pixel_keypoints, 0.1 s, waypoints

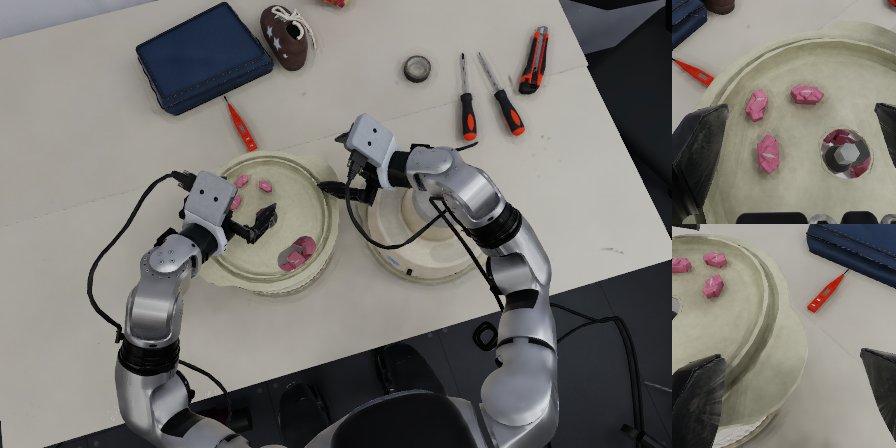R -4 -92 702, -84 -15 53, 34 -90 28, 75. L -130 -41 680, 41 -58 70, 89 44 -16, 82. Camera 831, 0 -25 -97

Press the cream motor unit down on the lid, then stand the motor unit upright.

R621427494528462463545366466 L387515506474480492419414495
